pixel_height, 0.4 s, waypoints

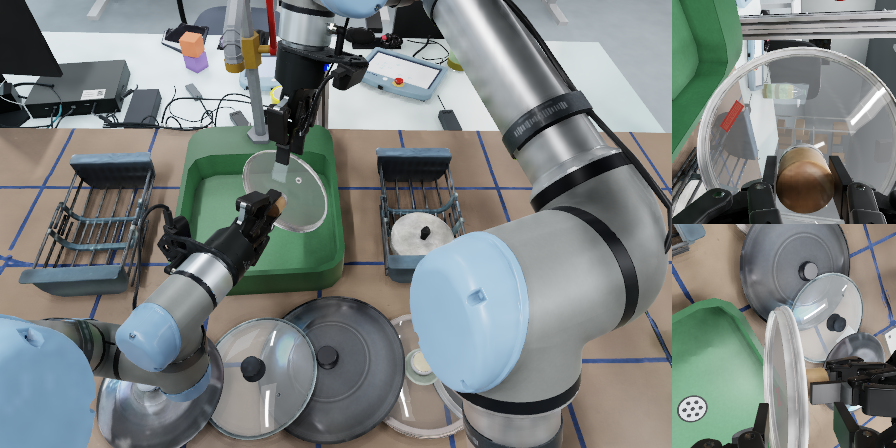R -61 496 533, -15 93 -33, -38 -36 -85, 46. L -91 575 488, 41 18 89, 7 -98 16, 36. Camera 869, 2 79 62, 100 -3 0

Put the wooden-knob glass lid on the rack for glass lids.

R304131413500500500501 L191206251450509530464
